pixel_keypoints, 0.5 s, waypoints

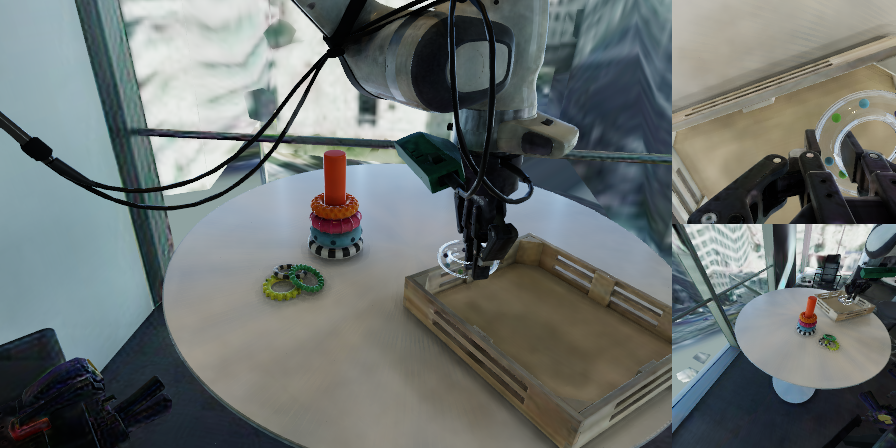R 190 56 611, 4 89 45, -14 -44 89, 23. Camera 458, 0 -88 -48

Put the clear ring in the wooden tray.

R657504556647621573641608538
